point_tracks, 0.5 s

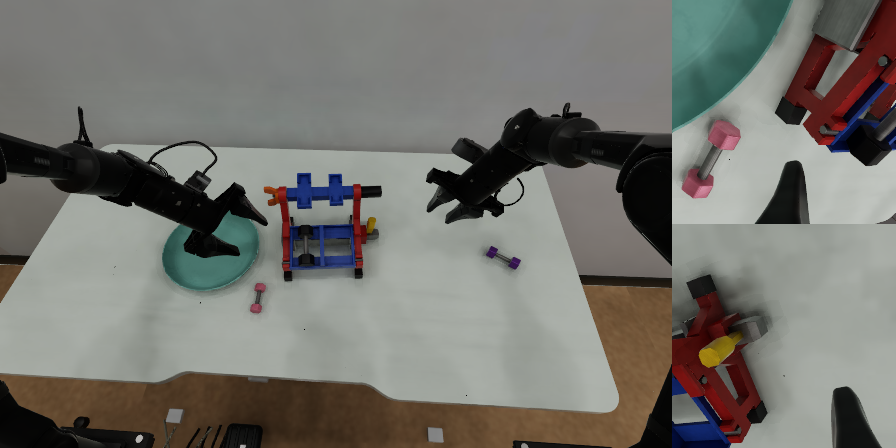R 199 -22 668, -35 46 81, 89 42 14, 34. L -161 18 639, 63 38 68, 66 -72 -21, 72. Camera 658, 0 -58 -82
0: (484.8, 175.7, 0.570)
1: (428.7, 206.0, 0.664)
2: (453.0, 218.3, 0.672)
10: (186.7, 206.6, 0.558)
11: (263.1, 215.8, 0.629)
12: (232.0, 252.0, 0.649)

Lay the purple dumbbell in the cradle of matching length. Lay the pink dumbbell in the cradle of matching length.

0: (517.4, 190.8, 0.579)
1: (461.1, 225.2, 0.671)
2: (484.8, 225.8, 0.688)
10: (198.5, 218.2, 0.543)
11: (267.7, 238.8, 0.628)
12: (226.1, 262.7, 0.644)
